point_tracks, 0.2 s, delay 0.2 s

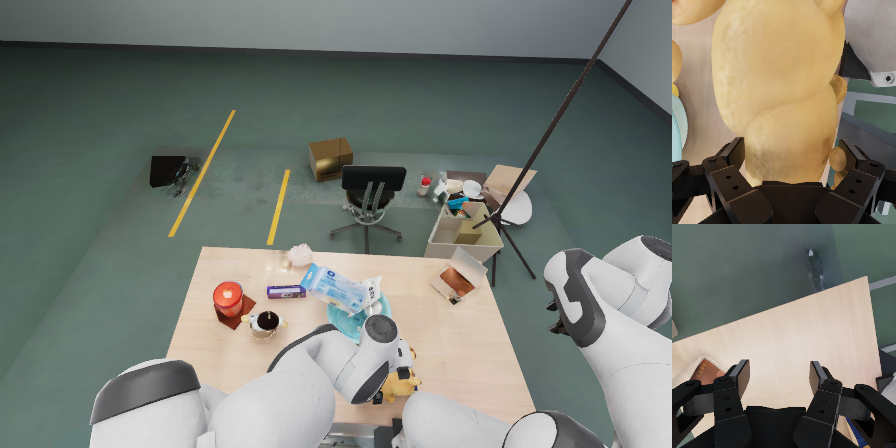R 583 251 782, -2 63 78, -34 73 -60, 54. L 102 449 845, 2 71 71, 8 70 -71, 82. Camera 1064, 2 -63 -78
0: (584.8, 298.4, 0.689)
1: (552.7, 305.3, 0.804)
2: (555.8, 331.0, 0.760)
10: (374.4, 364.4, 0.760)
11: (374.5, 399.7, 0.809)
12: (368.7, 361.4, 0.881)

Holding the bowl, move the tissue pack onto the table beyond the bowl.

0: (555.4, 299.2, 0.710)
1: (522.4, 306.9, 0.821)
2: (528.1, 323.5, 0.795)
10: (376.3, 356.8, 0.721)
11: (376.4, 394.8, 0.769)
12: (370.0, 354.3, 0.843)
